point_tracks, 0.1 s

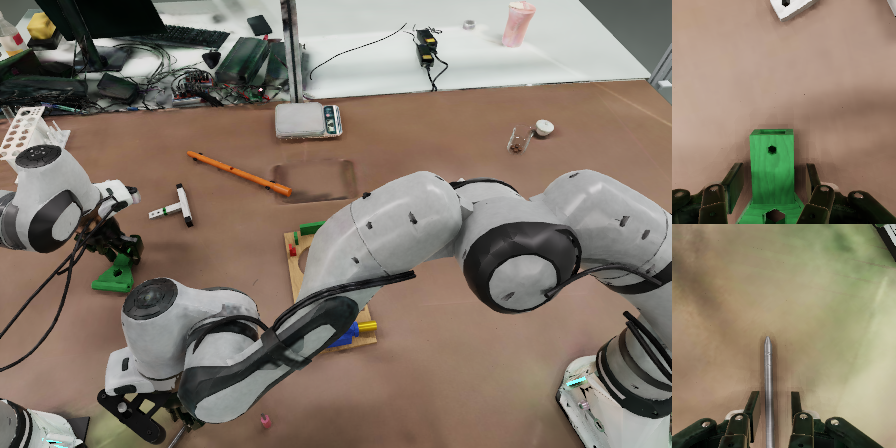R -278 356 787, -11 75 65, -86 -40 32, 29. L -496 80 1008, 1 56 83, 99 9 -8, 56. Camera 857, 0 -62 -79
0: (175.6, 385.2, 0.709)
1: (194.2, 426.3, 0.779)
2: (174.3, 411.6, 0.795)
10: (100.5, 229.9, 0.908)
11: (139.8, 259.9, 1.005)
12: (108.9, 256.6, 1.011)

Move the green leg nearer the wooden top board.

0: (177.5, 385.9, 0.709)
1: (196.4, 426.9, 0.778)
2: (176.4, 412.3, 0.794)
10: (100.5, 230.0, 0.908)
11: (139.7, 259.9, 1.004)
12: (109.1, 256.7, 1.010)
